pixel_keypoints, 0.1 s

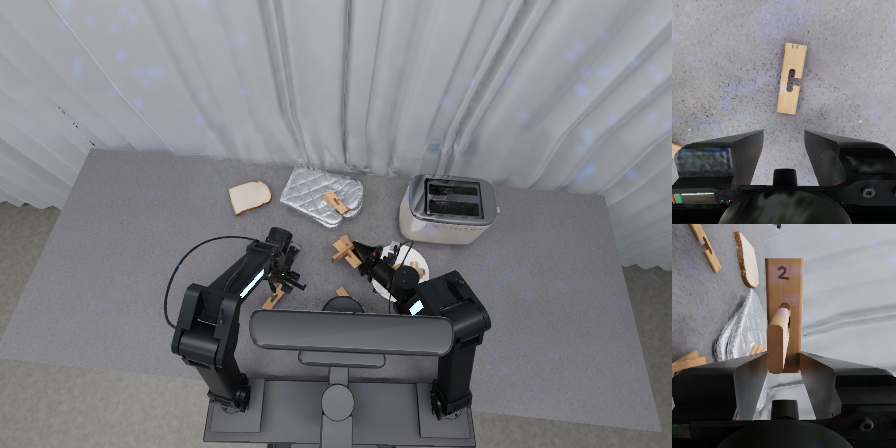R 54 67 942, -67 -61 43, 7 -62 -78, 27. L -162 168 981, 0 39 92, -88 -44 19, 41. Camera 1054, 1 -39 -92

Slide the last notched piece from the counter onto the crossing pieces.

R550579499519540494521529505 L439578534436582532453603529
